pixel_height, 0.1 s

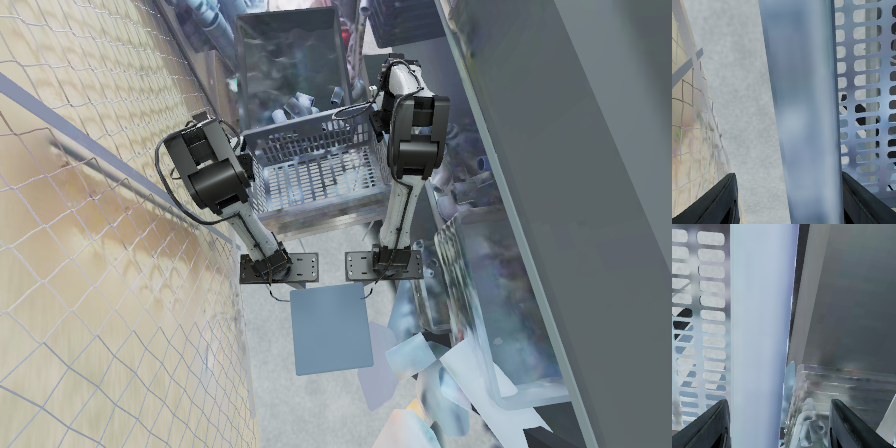R 171 872 487, 4 99 -10, 96 -1 29, 49. L -252 915 361, 13 99 -4, 99 -13 11, 49. Camera 1027, 2 97 24, 100 -2 0

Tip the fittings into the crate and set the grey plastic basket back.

R384134173503509503506 L245175135504487494505
